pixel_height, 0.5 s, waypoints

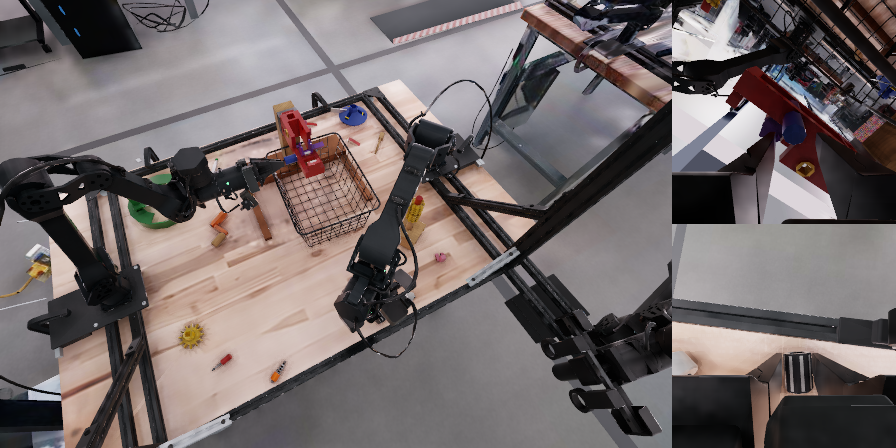R 111 753 183, 22 92 -31, -82 0 -57, 20. L -136 585 503, 90 0 43, -33 62 71, 29. Camera 774, 1 87 50, 100 -1 0

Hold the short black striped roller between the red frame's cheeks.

R381317020500500500513 L277163188500500500499
